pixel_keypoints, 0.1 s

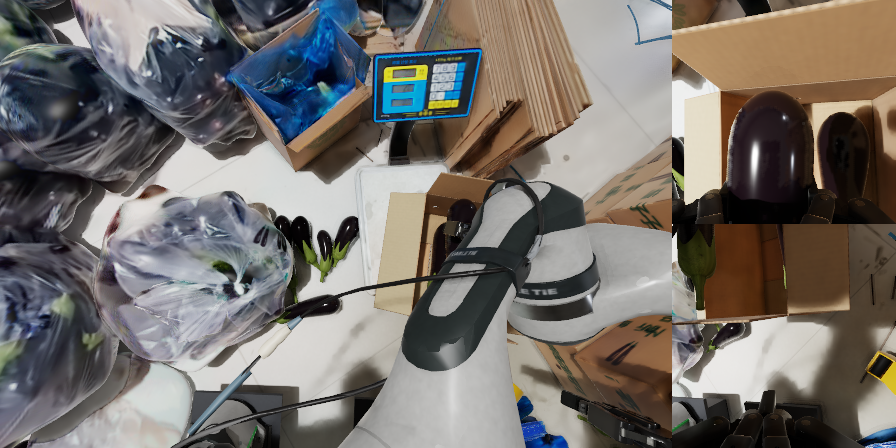R 391 294 460, -49 1 87, 83 30 47, 0. L 266 16 603, -20 -10 97, 95 23 22, 53. Camera 927, 1 -15 -99

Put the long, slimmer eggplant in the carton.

R846838500730763498737762503 L652527581620516559608511574
